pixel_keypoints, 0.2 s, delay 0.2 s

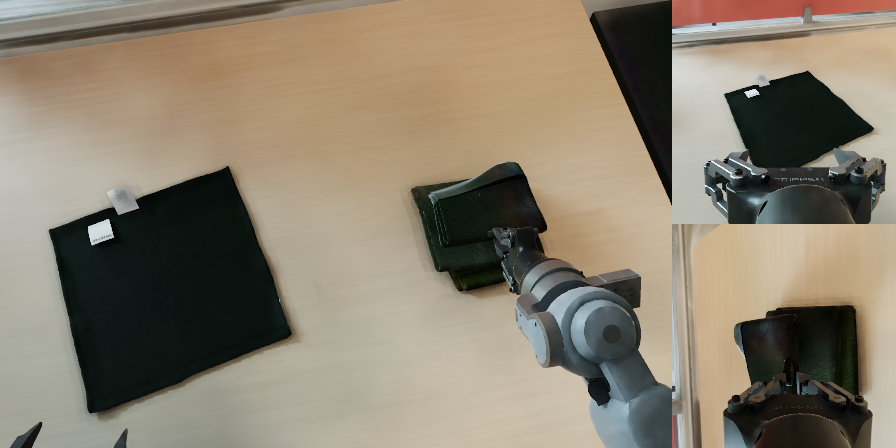R 235 16 995, -11 -32 94, 12 94 33, 13. L -299 238 813, 6 -46 88, 100 6 -4, 102. Camera 1003, 0 -43 -90

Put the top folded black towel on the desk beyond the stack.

R697502456663438457664458455
